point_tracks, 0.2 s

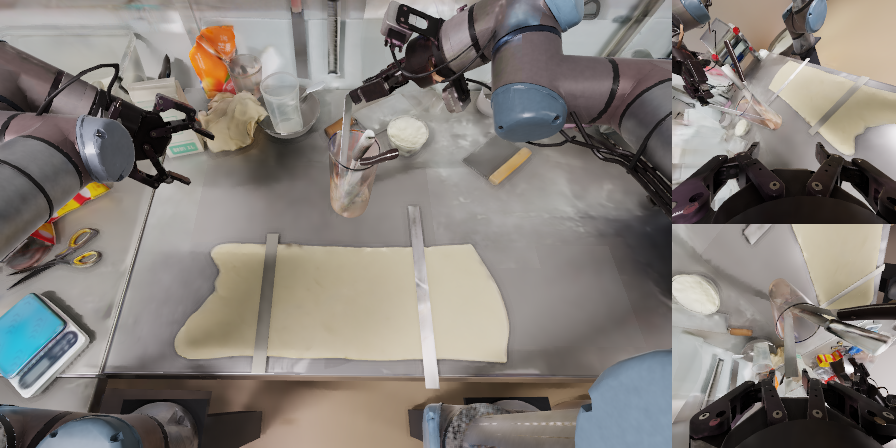R 48 -239 619, -69 7 72, -54 61 -58, 46. L -242 -115 621, 69 29 67, -53 83 19, 87. Camera 753, 1 -46 -89
0: (421.1, 62.9, 0.532)
1: (371.8, 83.2, 0.638)
2: (353.5, 97.5, 0.600)
10: (128.4, 128.6, 0.541)
11: (187.9, 185.4, 0.631)
12: (215.0, 133.9, 0.611)

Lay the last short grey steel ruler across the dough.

0: (407.5, 69.7, 0.544)
1: (361.8, 88.5, 0.650)
2: (343.1, 103.2, 0.613)
10: (128.5, 128.7, 0.541)
11: (187.9, 185.5, 0.631)
12: (215.1, 133.8, 0.610)
